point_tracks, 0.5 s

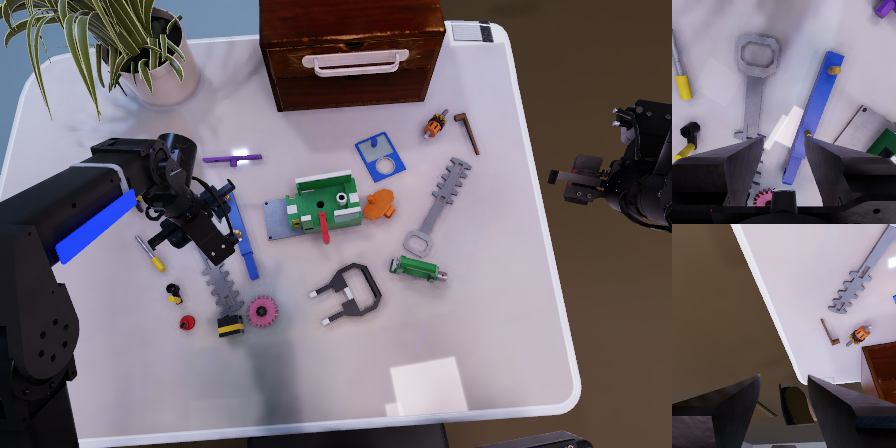R 364 -58 514, 17 -20 96, -97 -22 13, 41. L -247 4 702, 2 29 96, 77 -61 17, 41. Camera 759, -2 -30 -95
0: (648.9, 193.9, 0.399)
1: (616.3, 187.7, 0.510)
2: (570.5, 179.0, 0.518)
10: (181.2, 204.9, 0.587)
11: (221.1, 216.5, 0.707)
12: (194.7, 235.9, 0.696)

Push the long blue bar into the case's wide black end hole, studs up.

0: (649.1, 194.0, 0.398)
1: (616.0, 187.7, 0.510)
2: (570.9, 179.1, 0.518)
10: (219.9, 218.4, 0.625)
11: (253.7, 236.0, 0.739)
12: (225.4, 246.7, 0.733)
